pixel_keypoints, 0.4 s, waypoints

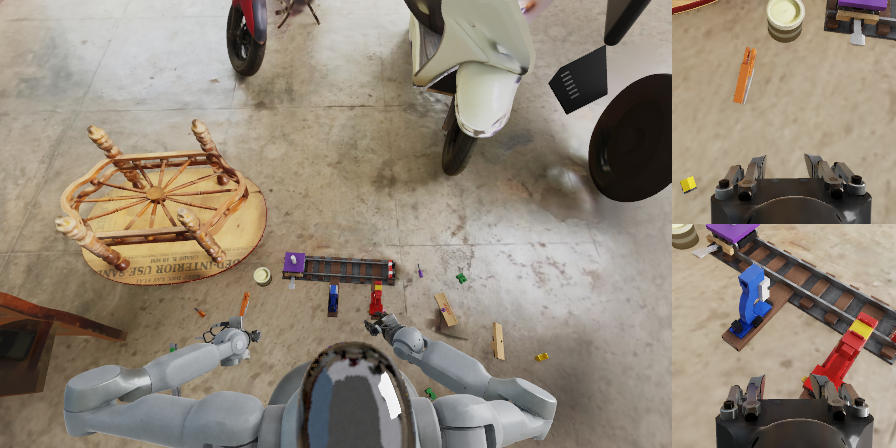R 136 370 1375, -32 -3 95, 82 -51 26, 50. L -321 422 1324, -1 21 98, 100 -9 3, 43. Camera 1541, -1 -47 -88

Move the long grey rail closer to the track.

R547652500526647499542630501 L372704492391695493375699492
